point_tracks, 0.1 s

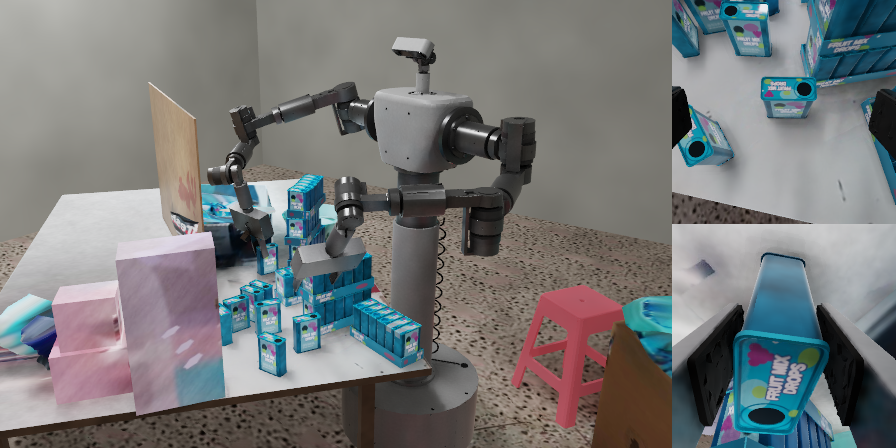R -263 100 2146, 19 84 51, -70 -25 67, 35. L -56 150 1574, -28 52 81, 91 -14 40, 94. Camera 922, 0 -94 -34
0: (252.4, 223.8, 2.084)
1: (266.1, 254.6, 2.127)
2: (256.4, 250.2, 2.164)
10: (326.7, 260.3, 1.477)
11: (334.4, 278.3, 1.596)
12: (293.8, 286.1, 1.551)

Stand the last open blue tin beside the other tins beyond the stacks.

0: (258.7, 214.3, 2.003)
1: (272.3, 246.1, 2.049)
2: (265.1, 242.4, 2.080)
10: (326.8, 260.3, 1.477)
11: (334.5, 278.3, 1.596)
12: (293.7, 286.1, 1.551)
